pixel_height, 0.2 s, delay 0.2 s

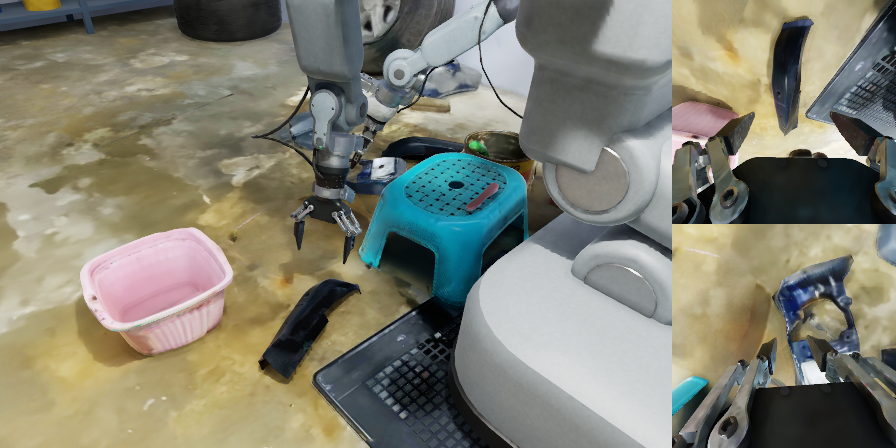R 55 673 1220, -36 93 9, 27 1 96, 44. L -28 626 747, -11 95 -30, 88 -4 -47, 101. Camera 778, 0 59 81, 100 0 0

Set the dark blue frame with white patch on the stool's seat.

R354164095501500500499 L321257152500500500501
